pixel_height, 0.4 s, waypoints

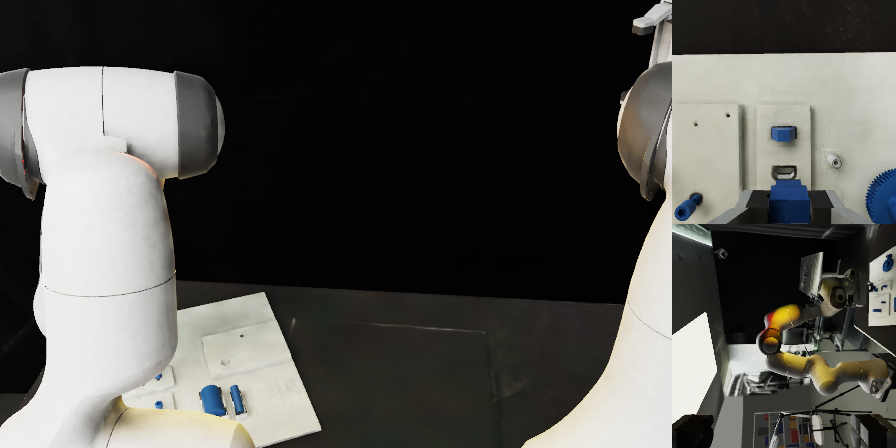R 370 265 775, -92 11 -37, 10 99 4, 78. L -353 804 822, -1 100 0, -33 0 94, 20. Camera 880, 0 54 84, 100 0 0

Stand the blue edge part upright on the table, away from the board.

R637063615 L213353110500543498490
